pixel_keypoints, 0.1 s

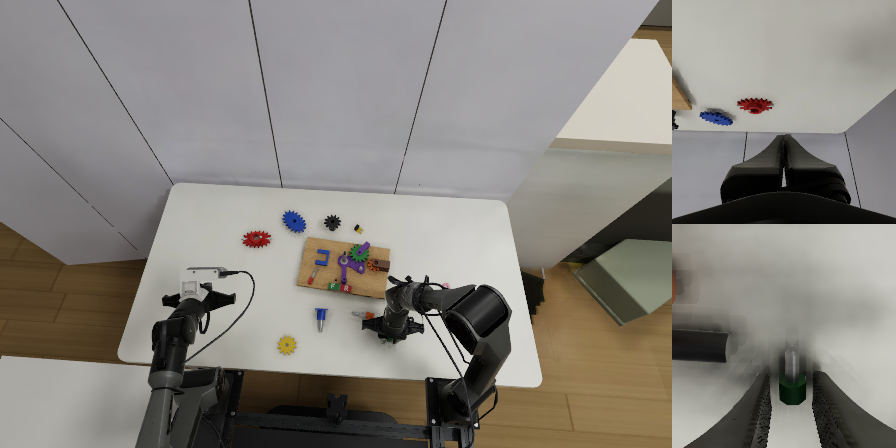R 150 321 1057, -2 68 74, 100 7 -3, 23. L -320 158 945, -4 -23 97, -100 1 -4, 0. Camera 1091, 1 -49 -87

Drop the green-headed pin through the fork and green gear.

R559639500543669500562671500 L358626500369594500377594500
